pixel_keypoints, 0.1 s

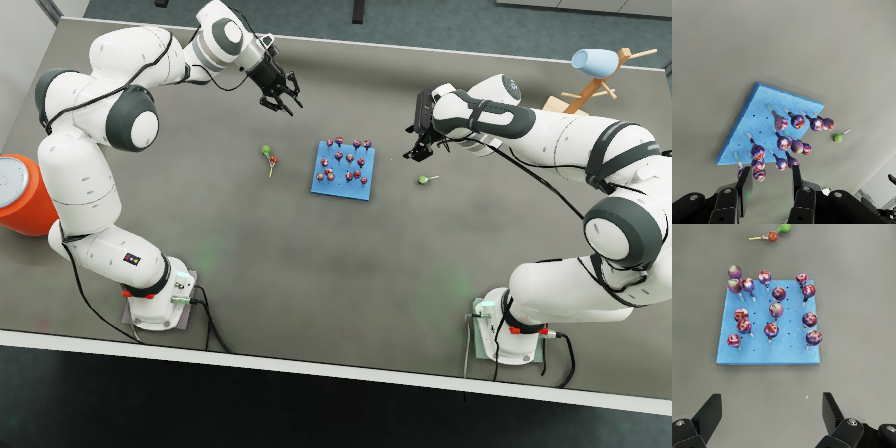R 211 -239 1160, -53 19 83, 15 -94 31, 84. L -127 -360 1206, 60 57 56, 79 -54 -30, 37. Camera 1206, 2 -34 -94

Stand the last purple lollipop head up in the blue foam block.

R602361503572410501575363506 L432288494466323493451343495
